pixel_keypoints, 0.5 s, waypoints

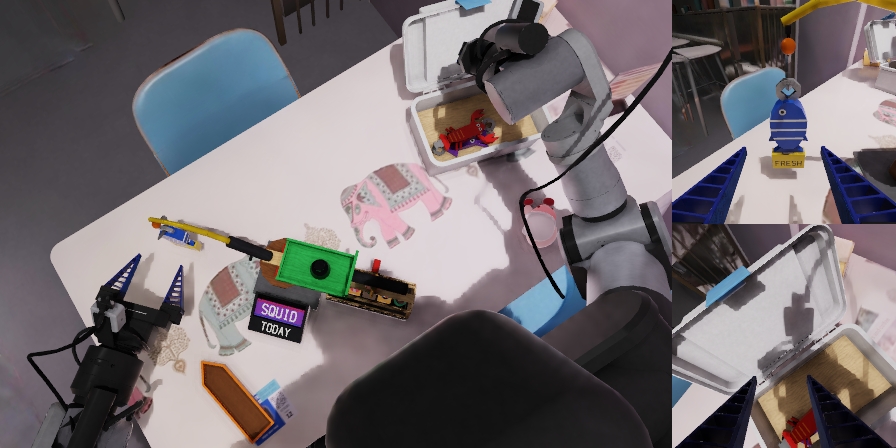R 257 -282 900, 1 -41 91, 94 32 13, 53. L -305 70 880, 26 -88 40, 97 25 -6, 75. Camera 1014, 0 -24 -97

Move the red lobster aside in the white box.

R654292541628300554650339540 L295661500350571500298550500
